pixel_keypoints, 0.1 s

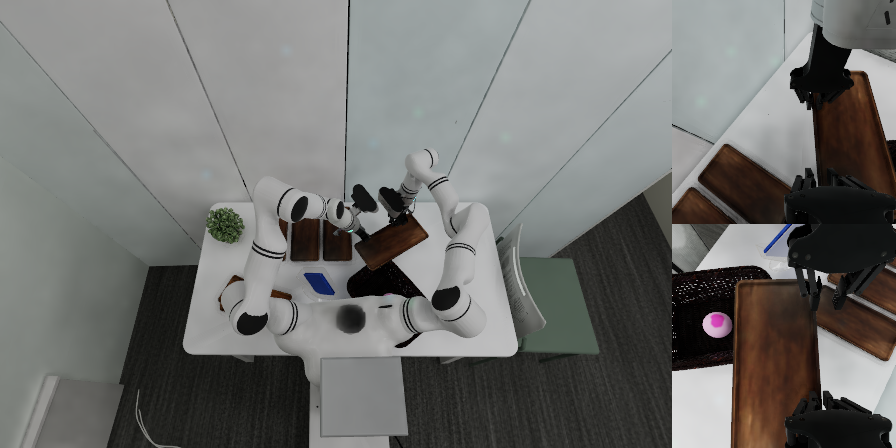R 205 -6 1250, -13 54 83, -52 -75 40, 6. L 97 31 1196, 36 22 91, 54 75 -39, 16. Camera 1305, -2 -46 -89

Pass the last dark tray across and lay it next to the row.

R566468500558500502555496498 L518503499533522497526506500
